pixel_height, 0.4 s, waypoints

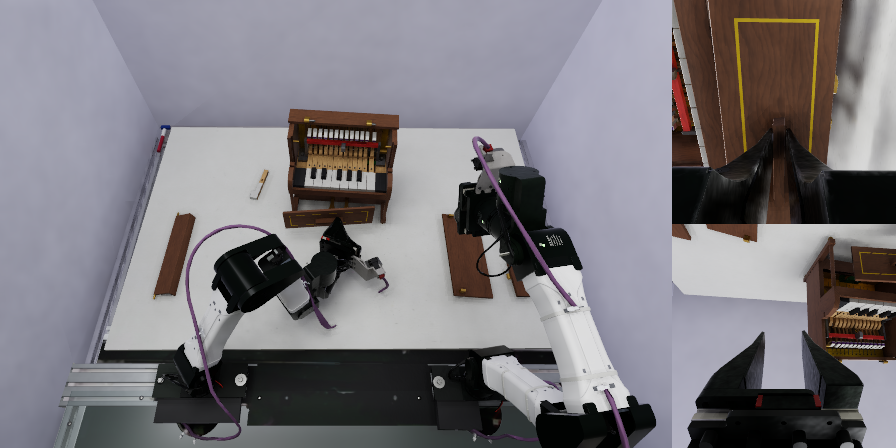R 275 695 444, -14 59 80, -99 0 -17, 36. L 22 893 531, 44 7 90, 1 100 -8, 8. Camera 971, 1 86 51, 100 -1 0

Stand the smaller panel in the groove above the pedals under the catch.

R466212276500500500501 L341222078499502501492
